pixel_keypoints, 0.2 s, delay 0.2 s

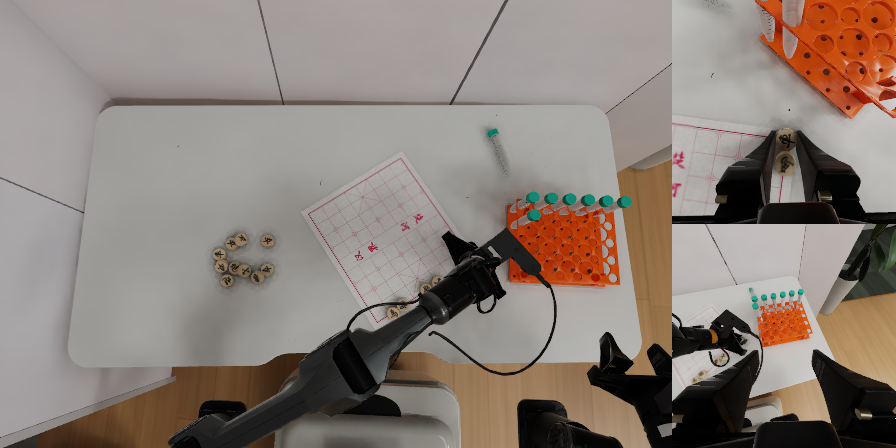R 442 185 642, 16 -56 81, 97 23 -3, 67. L 298 73 923, 33 -9 94, 64 75 -15, 25. Camera 938, 0 -22 -98

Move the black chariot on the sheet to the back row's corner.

R831796500763673500823695500 L635567502646566501628537503
